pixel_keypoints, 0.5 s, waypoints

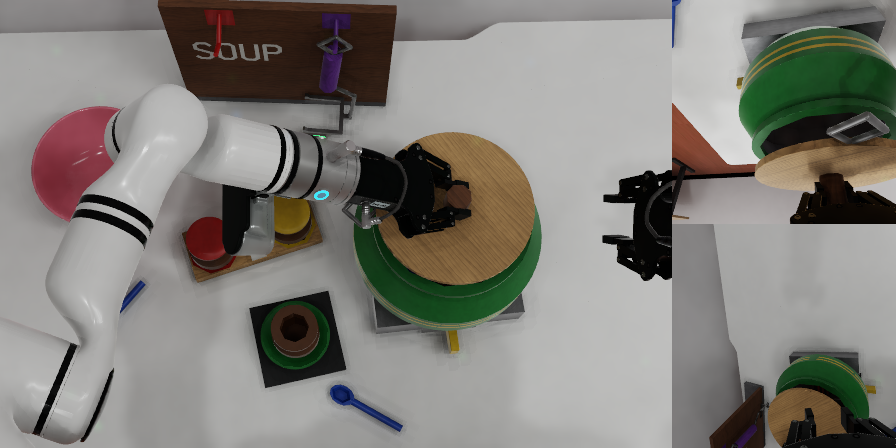R 249 -4 789, -27 -9 96, 0 100 10, 31. L 120 -24 893, 82 14 56, -3 -95 30, 24. Camera 1040, 0 -31 -95

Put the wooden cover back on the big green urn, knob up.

R864516500782447499780541500 L524439505620455500621483508
